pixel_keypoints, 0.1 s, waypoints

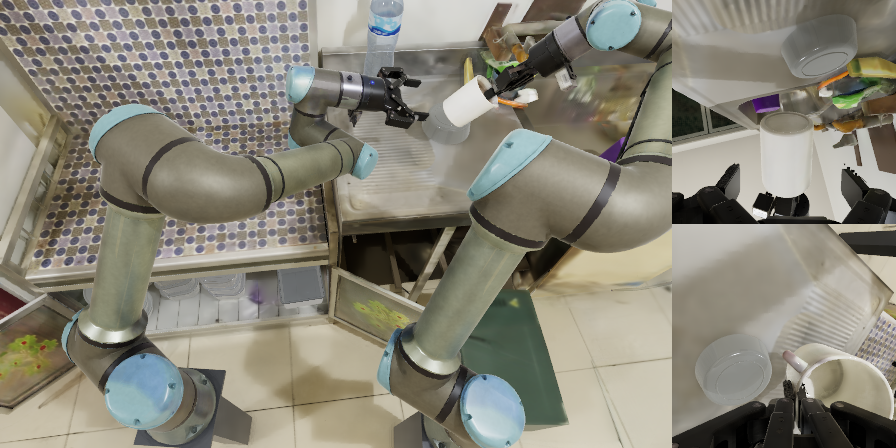R 375 -316 939, -60 34 72, -71 19 -68, 4. L 206 -293 914, 94 -1 33, -11 -94 31, 88. Camera 984, 2 -54 -84

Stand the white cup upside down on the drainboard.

R693258495645303489641303493 L542308501584289499592343501
